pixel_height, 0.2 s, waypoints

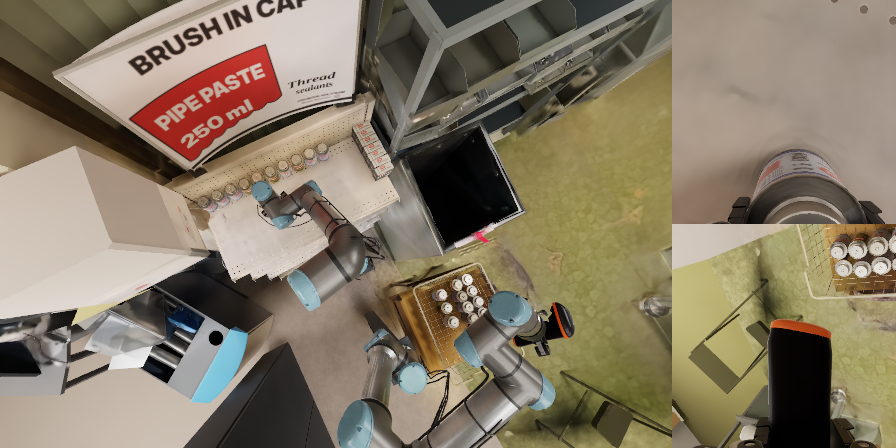R 580 847 -188, 66 67 -33, -5 48 88, 40. L -282 1302 284, 0 100 0, -70 0 -71, 65. Camera 1365, -1 99 16, 100 1 0

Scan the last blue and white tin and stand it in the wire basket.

R539334519500500500461 L277206110500500500460
